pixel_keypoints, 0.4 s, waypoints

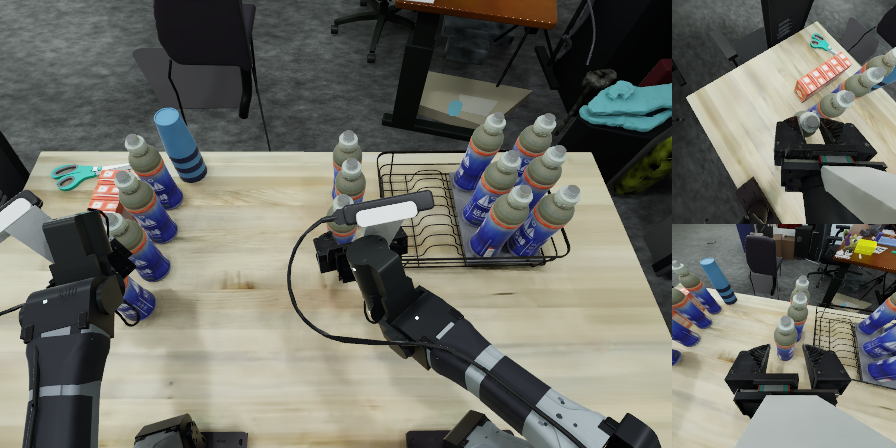R 29 9 725, -22 -53 82, 97 -21 13, 69. L -422 74 672, -58 -5 81, 60 -70 39, 38. Camera 848, 1 -50 -86

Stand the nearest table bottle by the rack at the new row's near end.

R530546525490497522533484521 L262578510261558499251571521
